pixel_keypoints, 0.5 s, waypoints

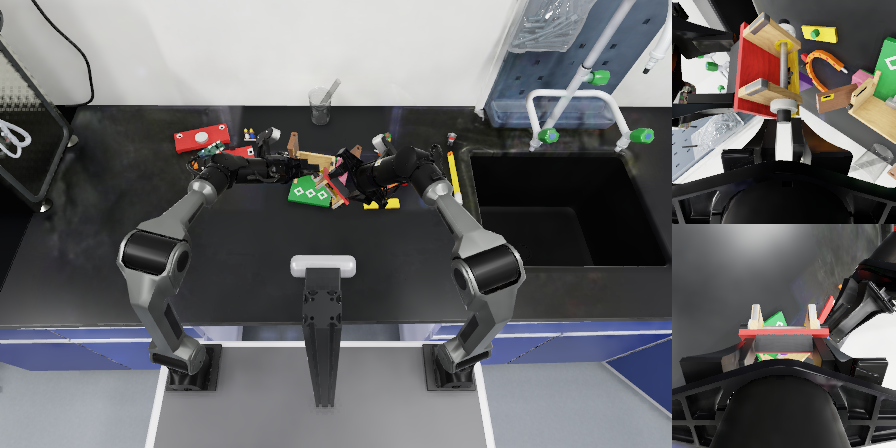R 20 -93 975, -60 11 79, -60 -71 -36, 58. L -60 -131 997, 80 -9 59, -59 9 80, 13. Camera 1038, 2 -50 -87

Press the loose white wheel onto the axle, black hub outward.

R543427500513450492503434508 L431420501469423511482416490
